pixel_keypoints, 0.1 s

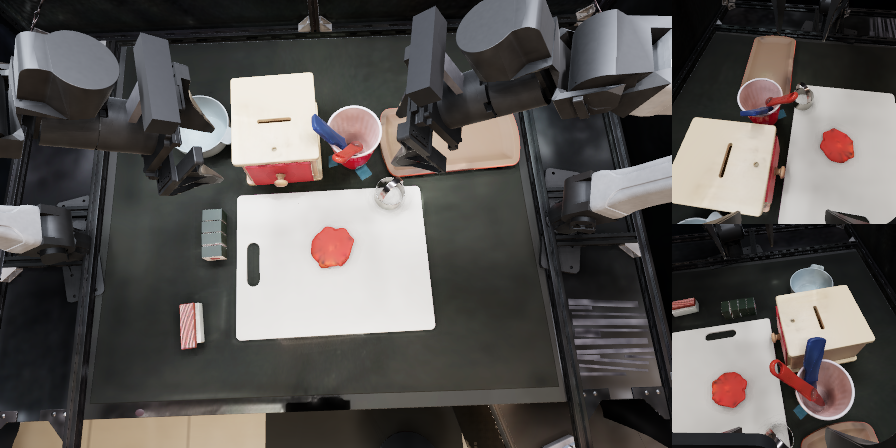R 93 -121 550, -75 8 66, 13 -96 26, 73. L -174 -96 540, 74 -2 67, 22 95 -21, 73. Camera 735, -1 -24 -97

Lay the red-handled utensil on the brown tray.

R640329552563419533556337530 L276412534365491540370396533
